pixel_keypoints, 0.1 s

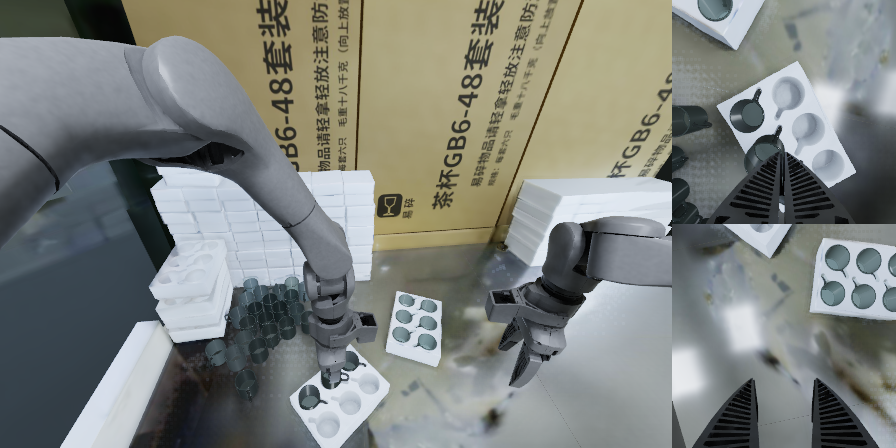R 389 312 606, 1 83 55, 22 -54 81, 74. L -7 373 659, 1 84 55, 19 54 -82, 2. Base. Camera 778, 0 -84 -55

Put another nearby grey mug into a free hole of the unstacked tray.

R694659500678738505667681496 L496687508497735511496725502
